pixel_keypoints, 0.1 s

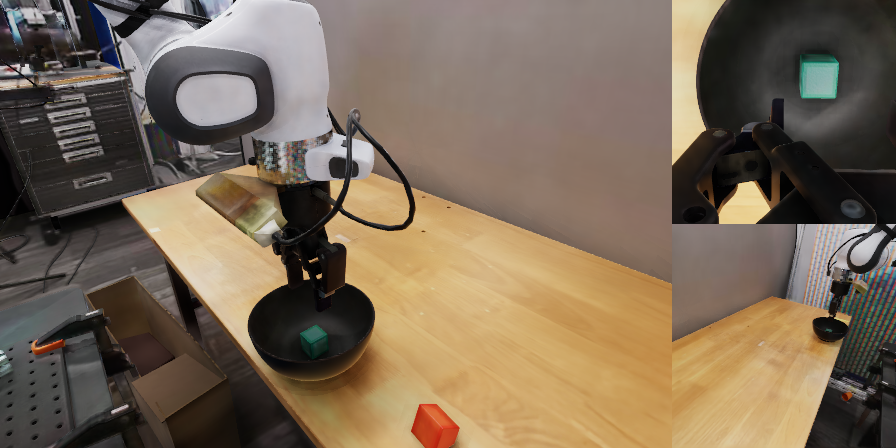R -35 90 569, 6 89 46, -59 -34 73, 62. Camera 443, -6 -89 -46

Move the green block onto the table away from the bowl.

R466493507493637504457592509
